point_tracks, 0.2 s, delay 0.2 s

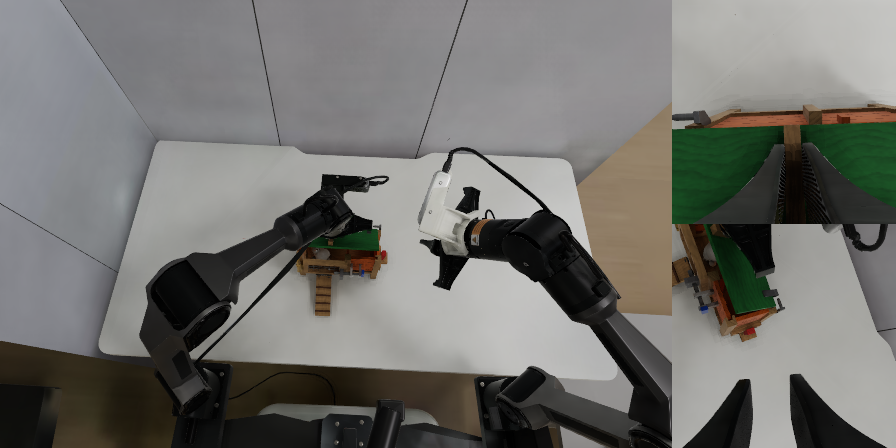R 162 21 692, -36 -1 93, 33 -93 13, 20. L -9 7 879, 0 14 99, 100 6 -1, 9. Camera 968, 1 -42 -91
0: (478.3, 238.8, 0.581)
1: (426.4, 247.0, 0.690)
2: (433.5, 225.2, 0.695)
10: (330.9, 218.6, 0.760)
11: (338.5, 227.6, 0.879)
12: (325.1, 226.8, 0.879)

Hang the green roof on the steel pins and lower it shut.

0: (478.5, 238.9, 0.580)
1: (426.6, 247.0, 0.690)
2: (433.6, 225.3, 0.694)
10: (331.2, 217.9, 0.758)
11: (336.8, 226.8, 0.877)
12: (327.5, 226.3, 0.877)
